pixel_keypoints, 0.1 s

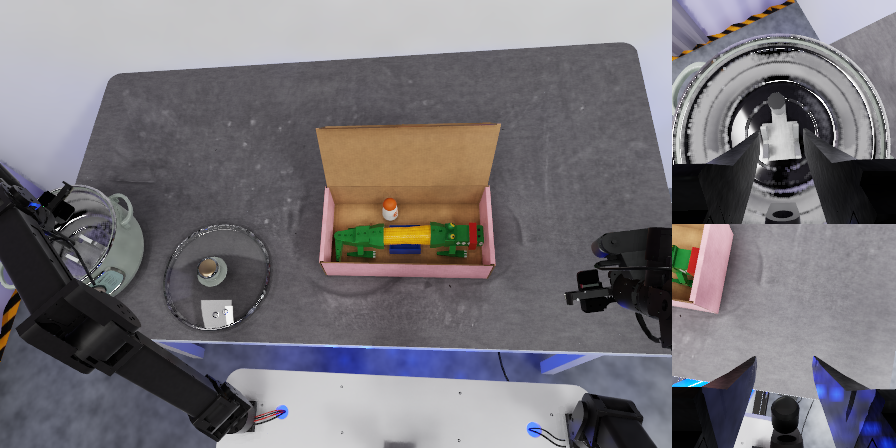R 422 92 749, 8 -1 100, 99 -14 -8, 50. L -556 11 924, -31 15 94, 50 -82 29, 38. Camera 944, -13 -40 -91

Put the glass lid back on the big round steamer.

R809605500741591500789582500 L227508473257497478232536479
